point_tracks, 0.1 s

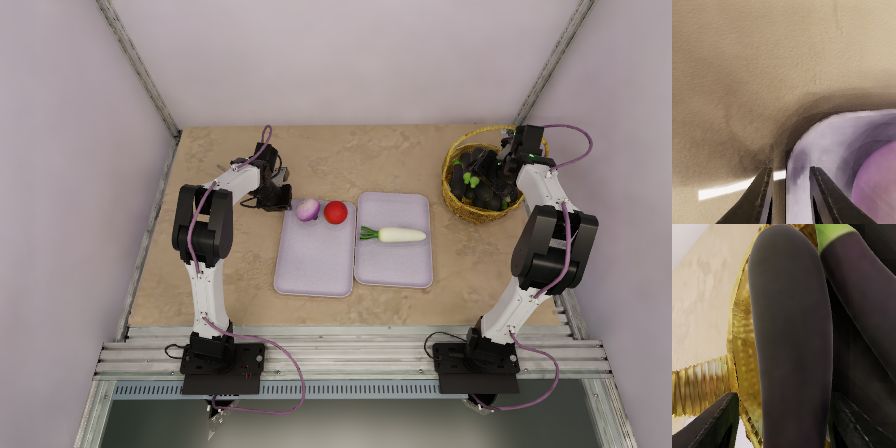R 390 -146 1014, -20 -14 97, 78 57 24, 48. L -151 -50 1105, 29 33 90, 96 -8 -28, 22. Camera 954, -1 -49 -87
0: (505.3, 171.2, 0.898)
1: (468.6, 163.8, 1.006)
2: (485.7, 178.8, 1.023)
10: (267.7, 191.2, 0.997)
11: (292.3, 206.8, 1.099)
12: (279.3, 208.1, 1.111)

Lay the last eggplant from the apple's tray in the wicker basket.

0: (515.5, 170.2, 0.858)
1: (476.6, 163.3, 0.968)
2: (494.8, 179.1, 0.983)
10: (263.8, 181.0, 0.953)
11: (290.2, 197.3, 1.056)
12: (276.8, 198.6, 1.068)
